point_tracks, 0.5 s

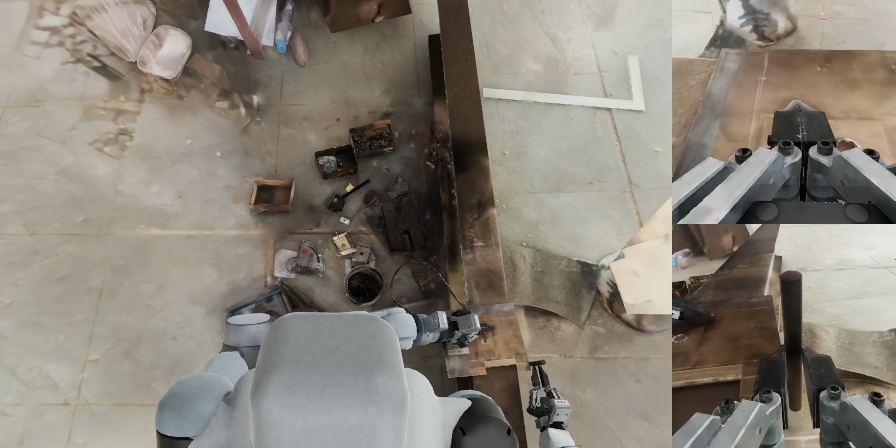R 503 358 1245, 0 -79 62, 100 -1 -2, 11. L 411 276 1312, 90 7 42, 12 90 -42, 0. Camera 1315, -1 -43 -90
0: (549.2, 416.1, 1.171)
1: (530.4, 367.0, 1.246)
2: (543.0, 367.0, 1.245)
10: (455.2, 329.1, 1.262)
11: (492.8, 332.2, 1.308)
12: (490.8, 324.7, 1.316)

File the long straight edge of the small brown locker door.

0: (555.5, 396.4, 1.174)
1: (536.7, 351.9, 1.261)
2: (544.6, 351.9, 1.261)
10: (452.7, 338.6, 1.221)
11: (490.5, 348.4, 1.265)
12: (489.8, 340.4, 1.273)
